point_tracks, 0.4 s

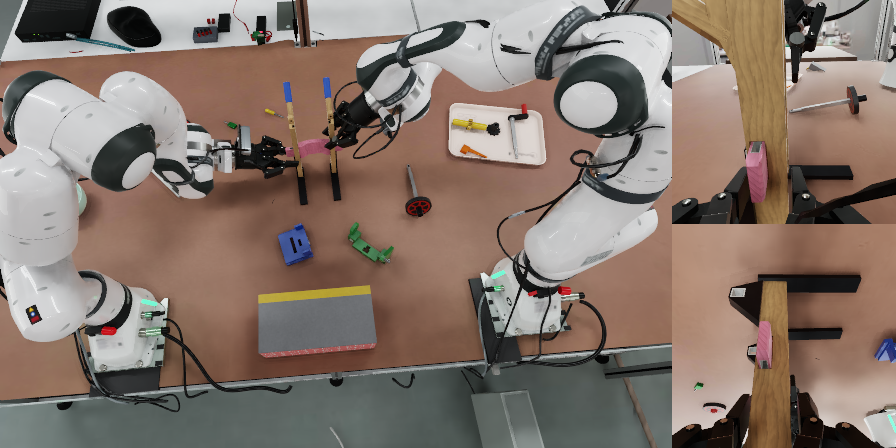R -21 -238 1085, -68 40 62, 14 89 -42, 43. L -125 -196 1144, 96 -2 28, 13 91 -40, 37. Camera 1050, -1 -42 -91
0: (359.1, 114.3, 1.011)
1: (327.0, 130.1, 1.099)
2: (330.1, 148.2, 1.072)
10: (252.4, 156.4, 1.110)
11: (294.7, 165.9, 1.132)
12: (293.0, 149.6, 1.155)

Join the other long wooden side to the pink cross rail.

0: (361.3, 115.2, 1.015)
1: (329.7, 130.7, 1.103)
2: (332.6, 148.7, 1.077)
10: (251.2, 156.0, 1.112)
11: (293.6, 166.1, 1.133)
12: (291.6, 148.2, 1.158)
